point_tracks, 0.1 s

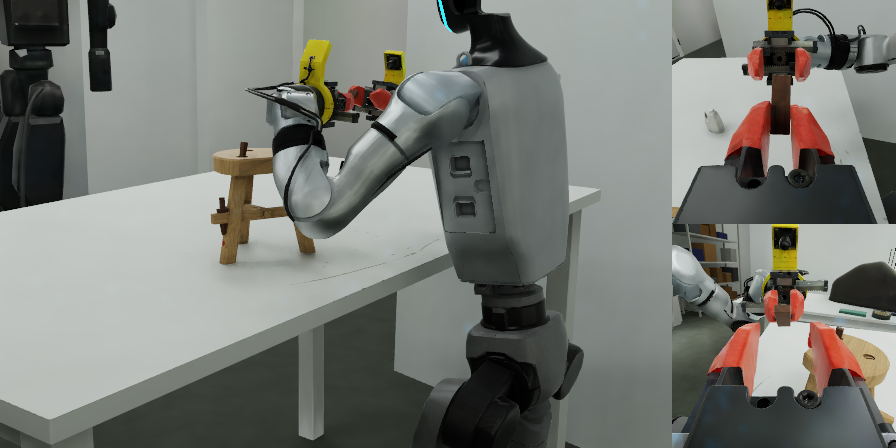R 42 -200 1385, -44 -2 -90, -88 -18 44, 32. L 13 -184 1332, 47 -17 87, 88 17 -44, 12. Camera 352, 1 -97 -23
0: (392.8, 106.1, 1.493)
1: (378.5, 97.1, 1.374)
2: (348.4, 93.3, 1.397)
10: (304.9, 104.6, 1.228)
11: (354.4, 101.7, 1.325)
12: (335.4, 99.3, 1.339)

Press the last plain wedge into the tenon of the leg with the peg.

0: (392.8, 106.1, 1.493)
1: (378.7, 97.1, 1.374)
2: (348.1, 93.2, 1.397)
10: (304.4, 103.0, 1.227)
11: (350.1, 99.2, 1.327)
12: (338.2, 97.7, 1.336)
